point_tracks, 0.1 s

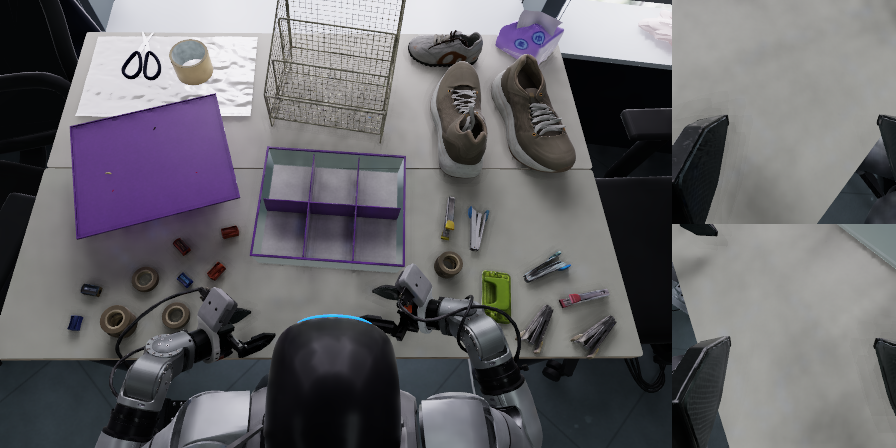R 61 146 815, -86 -4 50, 45 -52 73, 70. L -140 180 807, 70 -13 70, 68 40 -61, 71. Camera 851, 1 -41 -91
0: (435.0, 315.0, 0.755)
1: (359.8, 322.3, 0.783)
2: (379.6, 289.8, 0.848)
10: (195.3, 346.5, 0.723)
11: (272.6, 339.3, 0.779)
12: (243.1, 311.7, 0.835)

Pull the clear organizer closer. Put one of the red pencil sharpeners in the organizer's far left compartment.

0: (442.6, 319.3, 0.733)
1: (366.2, 310.5, 0.766)
2: (387.4, 286.6, 0.822)
10: (186.1, 336.9, 0.718)
11: (260.9, 328.3, 0.784)
12: (234.0, 304.2, 0.829)
